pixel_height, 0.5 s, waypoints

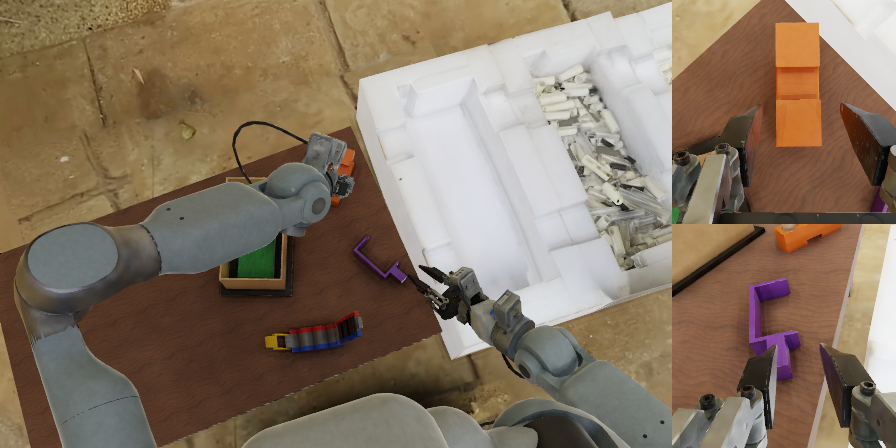R 159 1224 289, -64 50 59, 73 16 66, 29. L -4 1165 471, 18 87 46, 93 0 -36, 52. Camera 1447, 0 95 30, 100 0 0

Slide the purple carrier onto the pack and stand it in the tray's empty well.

R415286208513490486501 L334174283500500500499
